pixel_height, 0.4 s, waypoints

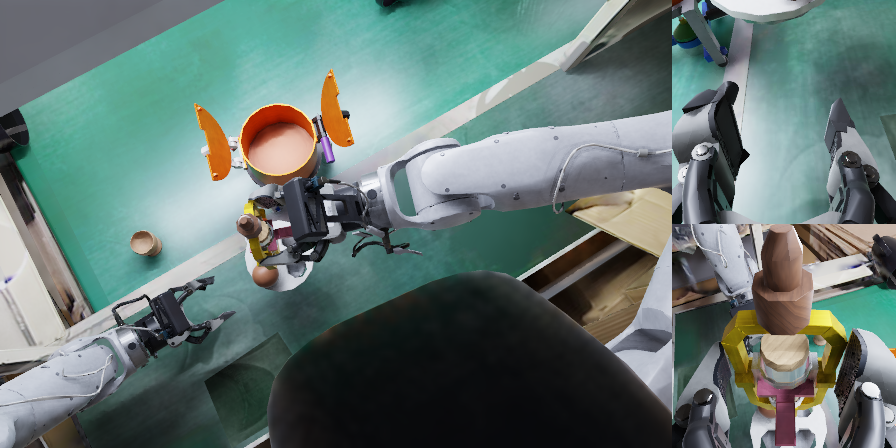R -102 674 123, -96 20 -21, -21 2 98, 78. L -206 932 51, 81 28 52, 50 15 -86, 57. Camera 1037, 0 98 19, 100 0 0

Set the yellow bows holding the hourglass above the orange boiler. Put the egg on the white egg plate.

R275192442501506503482 L231267159496465501495
